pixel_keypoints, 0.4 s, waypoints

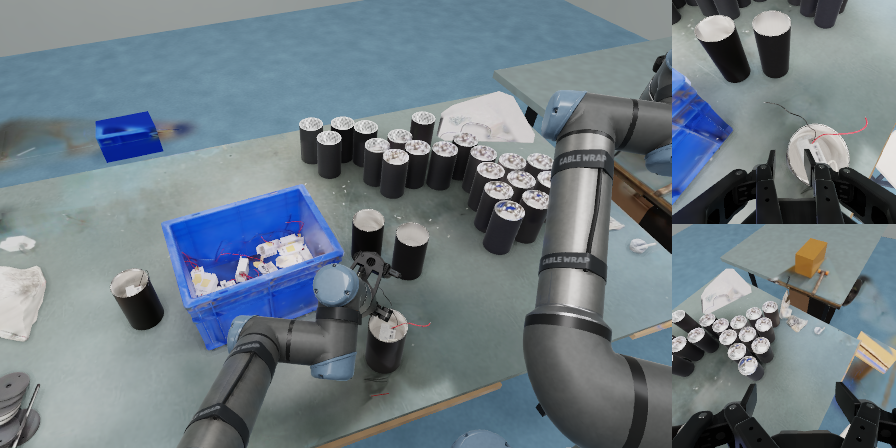R 601 -166 908, 31 22 92, 81 45 -38, 88. L 80 195 1061, 27 30 92, 85 38 -37, 36. Camera 1103, 0 -70 -71

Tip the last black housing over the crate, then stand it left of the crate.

R818337500770362500827392500 L525625553543642549526629545
